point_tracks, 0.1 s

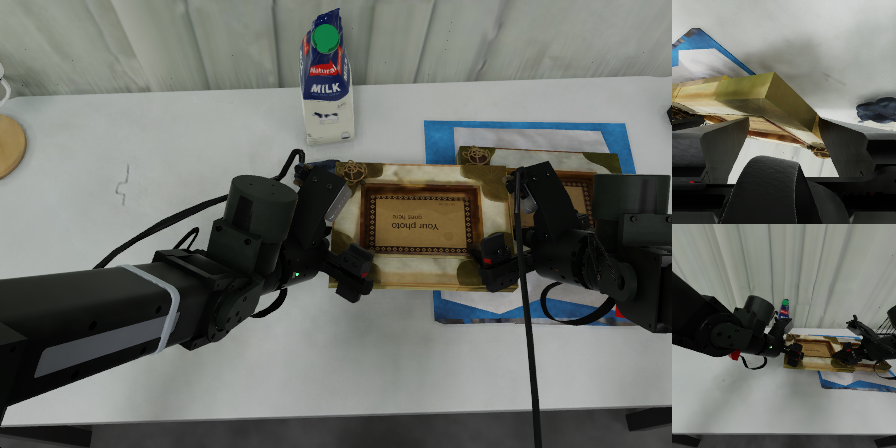R 196 23 660, -43 -11 90, -88 25 -39, 67. L 12 25 658, 59 -12 80, -76 -41 50, 67. Camera 702, -2 -44 -90
0: (577.4, 259.5, 0.552)
1: (522.5, 233.9, 0.677)
2: (467.8, 252.9, 0.643)
10: (280.3, 262.1, 0.562)
11: (319.5, 229.7, 0.680)
12: (374.5, 260.2, 0.637)

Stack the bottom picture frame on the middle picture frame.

0: (594.5, 247.8, 0.551)
1: (521.5, 225.4, 0.672)
2: (475.7, 247.6, 0.628)
10: (323.1, 253.1, 0.558)
11: (375.7, 226.2, 0.666)
12: (424.1, 264.7, 0.613)
